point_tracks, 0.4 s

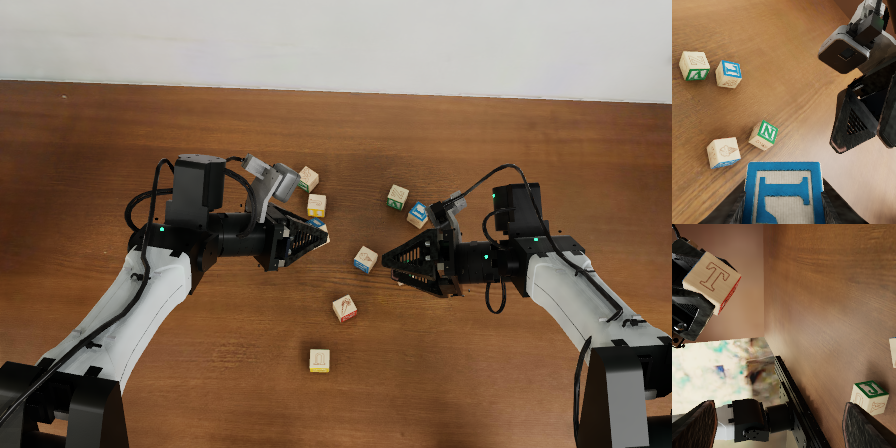R 84 61 788, -95 8 29, 30 40 87, 60. L -31 13 786, 86 -1 52, 48 35 -80, 30. Camera 906, 1 -43 -90
0: (482.6, 262.4, 0.753)
1: (389.0, 257.3, 0.754)
2: (400.8, 276.1, 0.823)
10: (233.3, 234.9, 0.724)
11: (322.6, 240.1, 0.766)
12: (306.5, 227.0, 0.806)

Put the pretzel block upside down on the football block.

0: (495.8, 268.2, 0.733)
1: (405.1, 238.9, 0.726)
2: (404.3, 273.2, 0.788)
10: (254.8, 236.6, 0.712)
11: (343.1, 253.0, 0.750)
12: (335.7, 233.5, 0.776)
